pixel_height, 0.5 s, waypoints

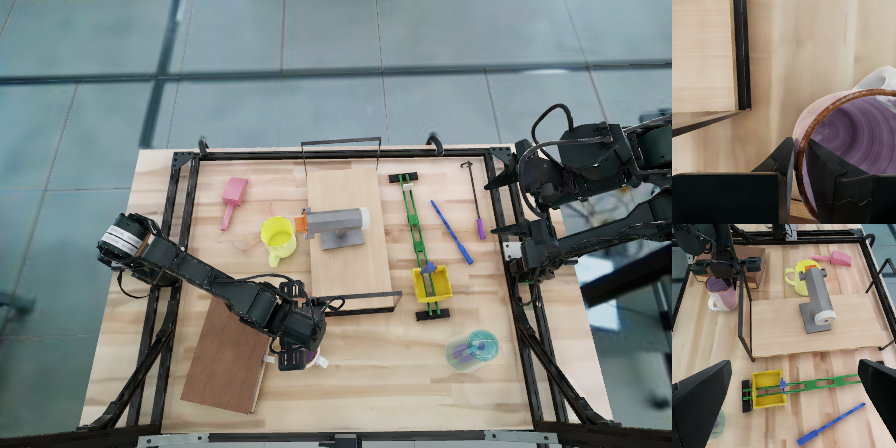R 265 643 311, -72 69 1, 1 0 100, 81. L -97 949 152, 25 97 1, 4 0 -100, 8. Camera 1036, -2 92 40, 100 2 0

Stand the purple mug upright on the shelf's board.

R495208393 L299328107500499500492
